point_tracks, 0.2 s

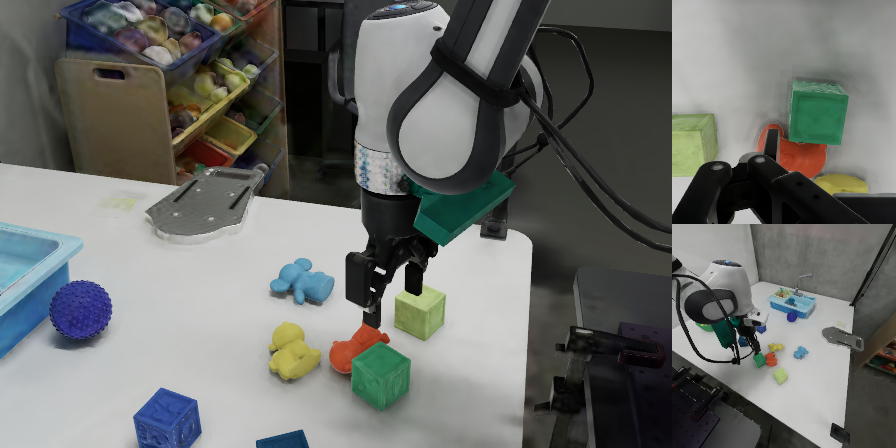R 68 98 819, 3 87 49, -65 39 -65, 79. Camera 644, 0 -86 -50
0: (395.2, 218.2, 0.760)
1: (417.9, 288.2, 0.852)
2: (367.3, 327.6, 0.787)

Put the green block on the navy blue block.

0: (385.0, 236.9, 0.776)
1: (408.7, 304.9, 0.866)
2: (353.3, 341.9, 0.805)
